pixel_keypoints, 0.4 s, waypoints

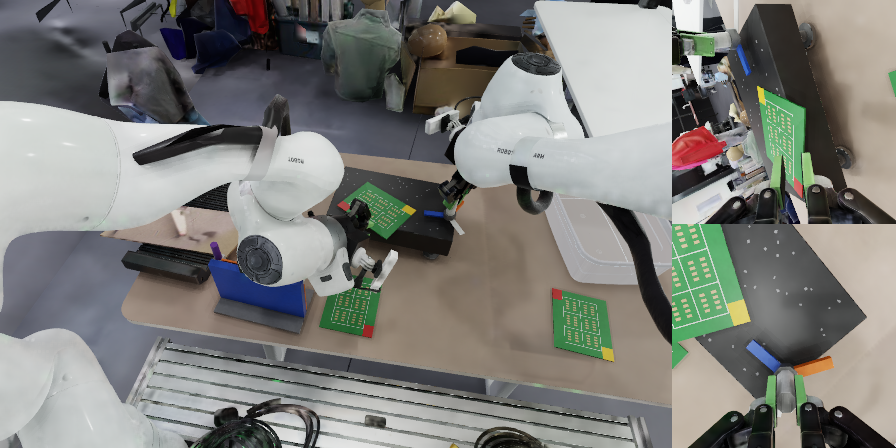R 245 -49 889, -12 52 85, 82 -44 38, 19. L 58 9 854, 46 -11 88, -33 90 29, 19. Camera 798, 0 -65 -76

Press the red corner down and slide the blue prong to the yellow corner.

R637416507611472511619466503 L502486513517486517520473526
